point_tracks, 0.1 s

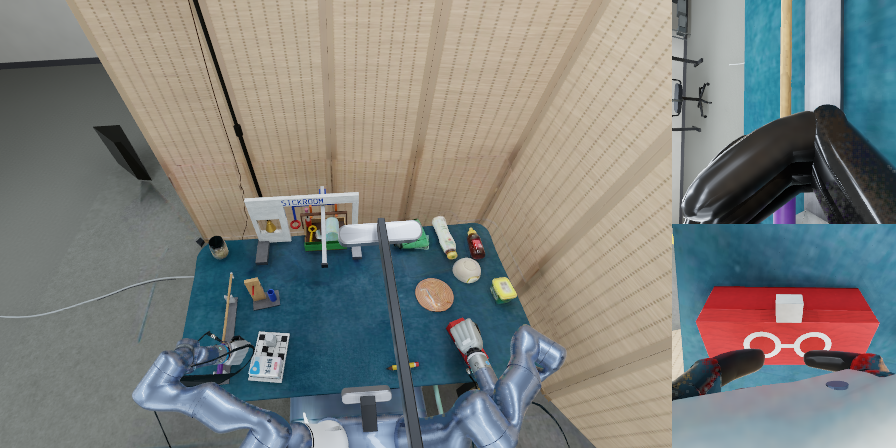R 463 410 1123, 32 48 82, -36 -74 57, 29, tips -6 95 117, -23 117 144, -25 79 89, -39 79 74, -58 82 68. L -414 456 1170, -73 17 66, 66 40 63, 55, tips 6 87 130, 23 133 146, 24 77 86, 39 75 74, 56 75 66. Camera 1249, -3 -62 -79
0: (467.4, 333.2, 1.025)
1: (471.0, 346.5, 1.109)
2: (462.7, 333.4, 1.137)
3: (-0.006, 0.095, 0.117)
4: (-0.023, 0.117, 0.144)
5: (-0.025, 0.079, 0.089)
6: (-0.039, 0.079, 0.074)
7: (-0.058, 0.082, 0.068)
10: (241.2, 350.6, 1.091)
11: (232.6, 349.2, 1.194)
12: (214.5, 346.0, 1.146)
13: (0.006, 0.087, 0.130)
14: (0.023, 0.133, 0.146)
15: (0.024, 0.077, 0.086)
16: (0.039, 0.075, 0.074)
17: (0.056, 0.075, 0.066)

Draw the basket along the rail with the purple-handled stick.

0: (467.5, 333.1, 1.025)
1: (471.6, 347.4, 1.107)
2: (462.1, 332.4, 1.139)
3: (-0.006, 0.095, 0.116)
10: (240.1, 350.9, 1.095)
11: (231.5, 349.6, 1.197)
12: (213.8, 346.4, 1.151)
13: (0.006, 0.086, 0.131)
